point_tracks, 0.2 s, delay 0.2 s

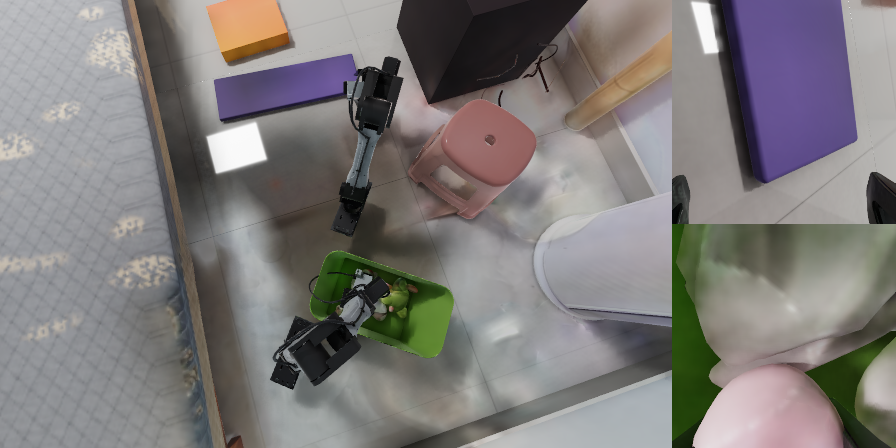R 68 271 1100, -1 19 98, 97 26 -4, 45. L 80 -521 1182, -50 -40 77, -3 -88 -48, 86. Camera 1180, 0 -19 -98
0: (357.7, 302.3, 0.982)
1: (346.4, 297.7, 1.101)
2: (364.0, 302.6, 1.098)
10: (375.6, 90.0, 1.089)
11: (356.9, 72.5, 1.156)
12: (356.8, 102.7, 1.207)

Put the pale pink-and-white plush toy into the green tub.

0: (356.7, 301.8, 1.000)
1: (345.9, 298.1, 1.118)
2: (362.1, 302.3, 1.116)
10: (375.6, 90.0, 1.090)
11: (356.9, 72.6, 1.157)
12: (356.8, 102.7, 1.207)
